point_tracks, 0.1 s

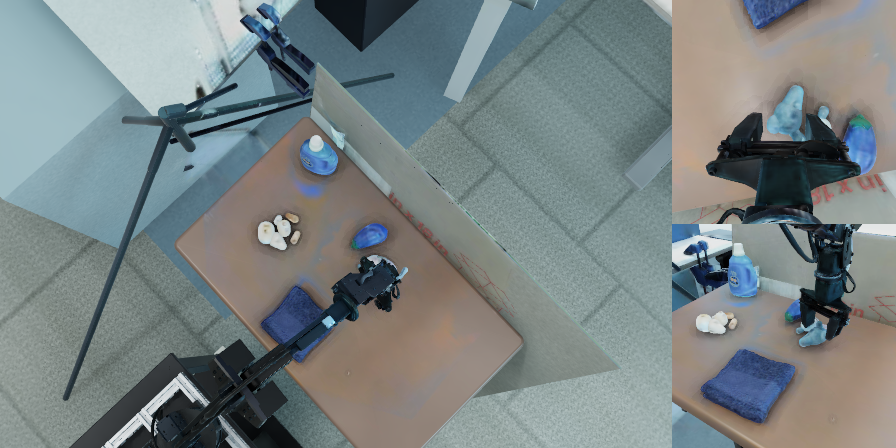R 68 112 1146, 1 18 98, -45 -88 17, 44. Camera 1185, 0 -18 -98
0: (377.6, 280.6, 1.028)
1: (382.2, 302.8, 1.140)
2: (365.7, 271.0, 1.151)

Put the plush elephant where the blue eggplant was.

0: (365.6, 290.4, 0.977)
1: (377.0, 310.7, 1.091)
2: (358.1, 273.9, 1.101)
